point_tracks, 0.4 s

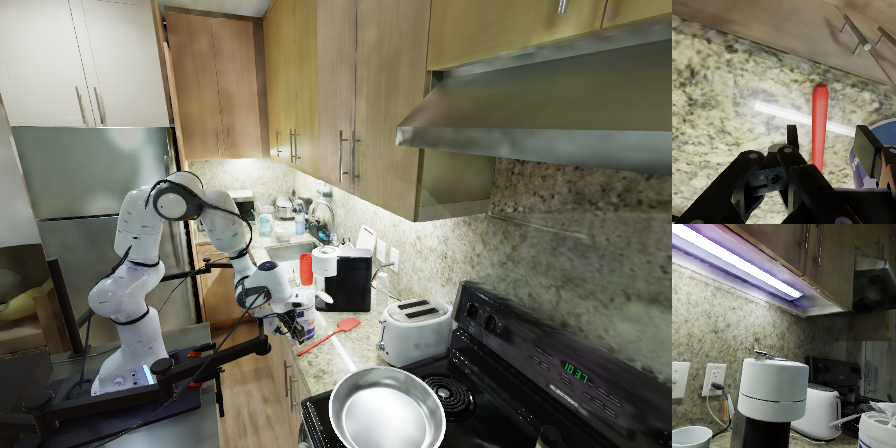R -147 436 1202, 23 87 44, -64 -20 74, 46. Camera 863, 0 -95 -30
0: (288.2, 315.1, 1.149)
1: (302.4, 342.7, 1.177)
2: (292.8, 334.4, 1.226)

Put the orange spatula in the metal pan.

0: (288.7, 319.8, 1.151)
1: (304.0, 345.0, 1.188)
2: (293.6, 336.9, 1.234)
